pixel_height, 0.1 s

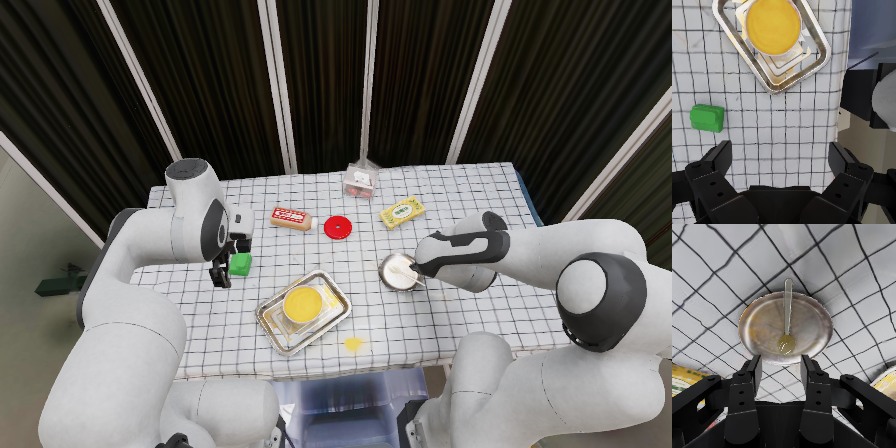R 236 995 562, -33 91 24, -57 1 -82, 36. L -257 810 440, -1 100 -4, 4 -4 -100, 85. Camera 1108, 0 82 57, 100 0 0

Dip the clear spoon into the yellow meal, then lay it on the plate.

R424263126498500498500
